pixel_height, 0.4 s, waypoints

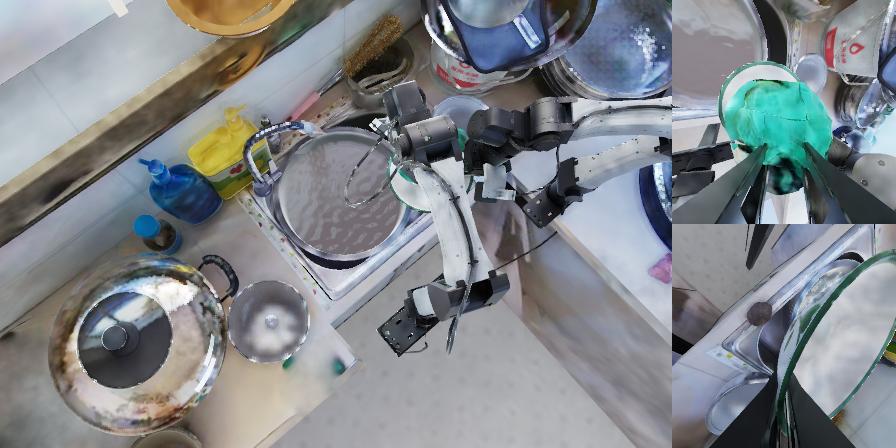R 284 1014 403, -39 92 -5, -92 -39 -8, 7. L 181 875 382, 31 89 33, 63 -45 63, 34. Camera 1167, 0 96 27, 100 0 0

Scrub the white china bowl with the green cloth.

R471171157500513503493 L402175275497497521466
